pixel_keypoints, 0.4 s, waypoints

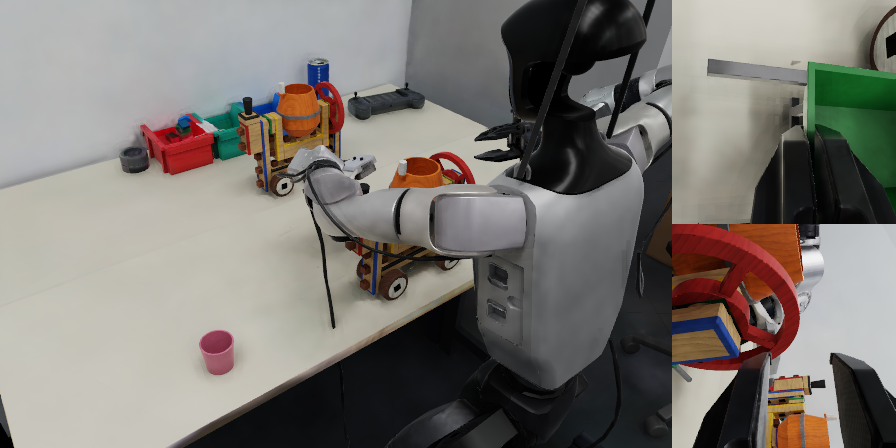R 238 -125 916, -96 22 -20, -11 -90 -43, 26. L 65 -2 1021, 66 50 55, 57 15 -81, 3. Camera 625, 0 -82 -57

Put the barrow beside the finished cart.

R709366500645408501645364499 L493447500542502494530498505
